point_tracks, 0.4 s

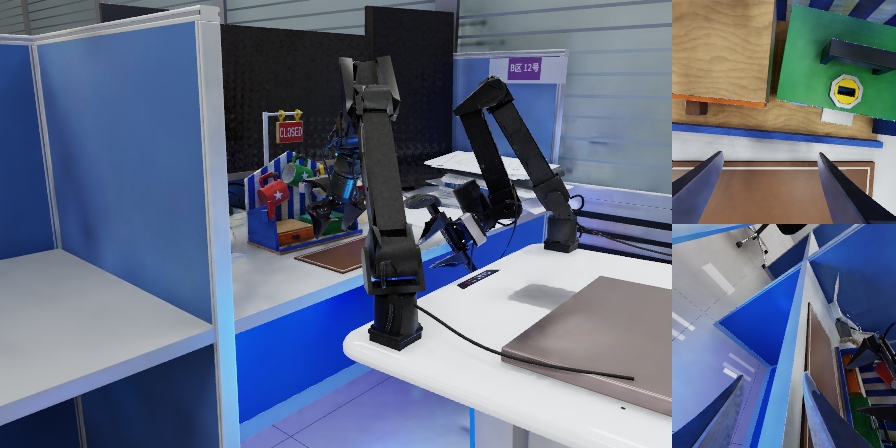R 196 66 1207, -77 45 -45, -53 -85 5, 50. L -11 14 1274, -24 84 49, 68 -21 70, 85. Camera 365, 0 -97 -25
0: (464.6, 229.3, 1.261)
1: (436.3, 268.9, 1.205)
2: (418.5, 241.0, 1.209)
10: (344.2, 183.6, 1.215)
11: (346.7, 225.2, 1.310)
12: (314.7, 235.2, 1.237)

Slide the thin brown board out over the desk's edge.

0: (464.6, 229.3, 1.261)
1: (436.2, 268.8, 1.205)
2: (418.6, 241.2, 1.209)
10: (344.6, 185.4, 1.215)
11: (346.7, 227.8, 1.308)
12: (314.3, 236.9, 1.234)
